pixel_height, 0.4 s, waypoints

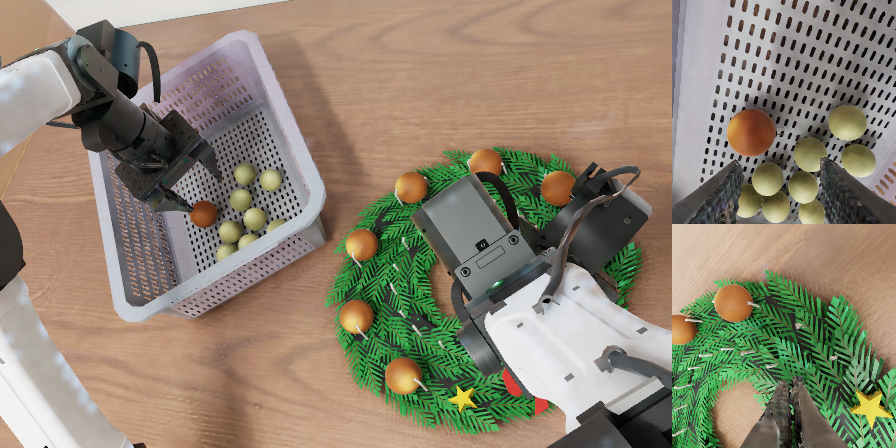R -41 627 316, 14 80 59, 63 38 -67, 0. L -453 632 510, 5 100 6, 78 -7 62, 46. Camera 699, -33 79 52, 92 39 0

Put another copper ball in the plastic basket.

R560263073 L211162122502501497501
